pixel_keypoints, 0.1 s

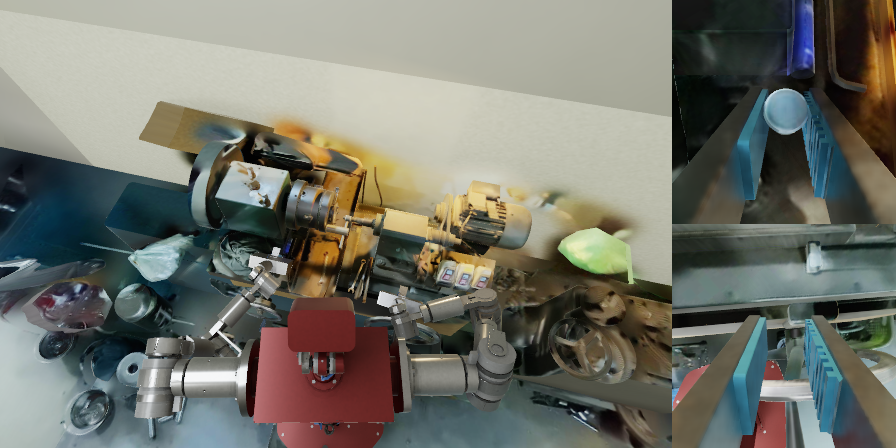R 243 284 1357, 21 13 97, 94 25 -23, 20. L -229 139 1488, 12 -7 99, 97 21 -10, 18. Camera 1406, 0 -48 -88

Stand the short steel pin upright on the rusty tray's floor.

R563617500560612499568614501 L436557491448550492442548491
